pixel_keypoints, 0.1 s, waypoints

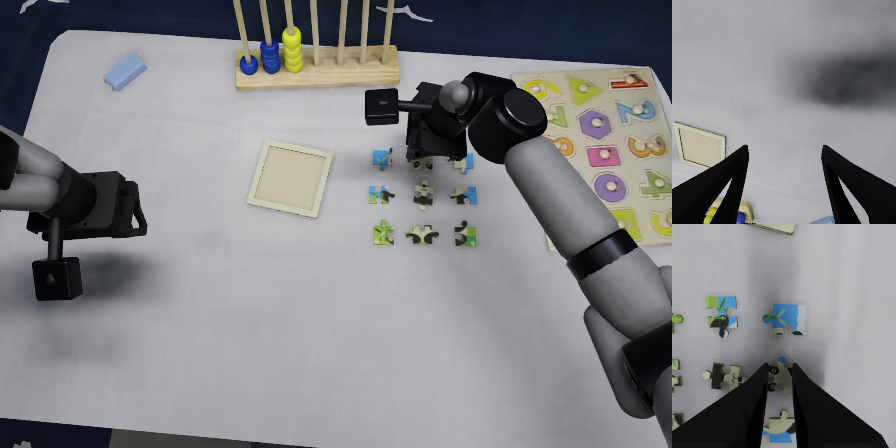R 113 -110 815, -31 30 90, 2 -95 33, 19. L -270 5 691, 18 34 92, -98 5 18, 60. Camera 777, -1 -33 -94

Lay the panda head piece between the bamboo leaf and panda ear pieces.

R635324378607417399606372403 L221451499256508499311504500
